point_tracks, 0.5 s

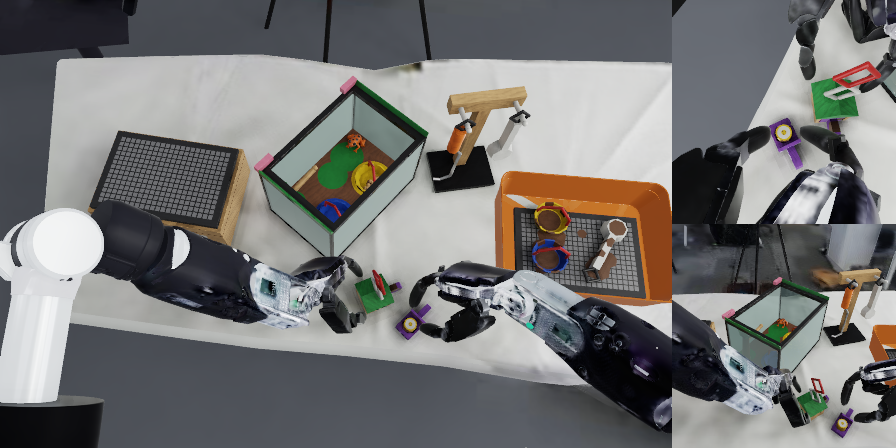R 116 128 708, -59 47 66, -31 -88 35, 26, tips 20 2 148, 13 51 146, 0 30 93, -13 21 91, -33 33 92. L 36 102 745, 76 18 62, -7 -93 37, 55, tips 19 -1 149, 29 72 138, 28 31 78, 40 30 74, 52 31 72. Camera 770, 0 -37 -93
0: (487.7, 282.4, 0.629)
1: (425.8, 332.3, 0.700)
2: (413.5, 300.7, 0.716)
3: (0.020, 0.002, 0.148)
4: (0.013, 0.051, 0.146)
5: (0.000, 0.030, 0.093)
6: (-0.013, 0.021, 0.091)
7: (-0.033, 0.033, 0.092)
10: (293.4, 284.7, 0.671)
11: (358.1, 269.2, 0.759)
12: (362.7, 319.2, 0.731)
13: (0.019, -0.001, 0.149)
14: (0.029, 0.072, 0.138)
15: (0.028, 0.031, 0.078)
16: (0.040, 0.030, 0.074)
17: (0.052, 0.031, 0.072)

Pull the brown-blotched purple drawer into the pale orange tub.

0: (487.8, 282.5, 0.629)
1: (426.6, 334.3, 0.699)
2: (412.8, 298.8, 0.717)
4: (0.013, 0.050, 0.146)
10: (300.2, 286.5, 0.682)
11: (363.0, 268.6, 0.771)
12: (368.4, 322.7, 0.741)
